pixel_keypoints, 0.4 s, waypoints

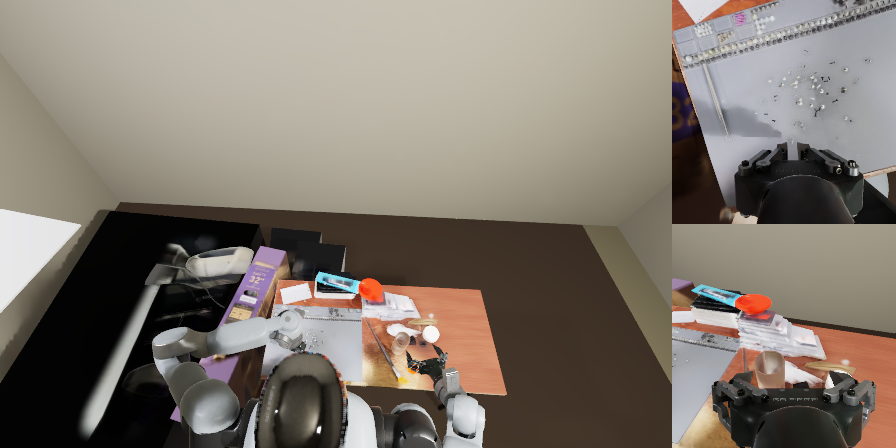R 306 454 1134, -18 -27 95, 98 -15 14, 102. L -159 515 1245, 0 61 79, 95 25 -19, 14. Camera 1337, 1 -62 -79

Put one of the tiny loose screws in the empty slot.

L459681519464695518459692516
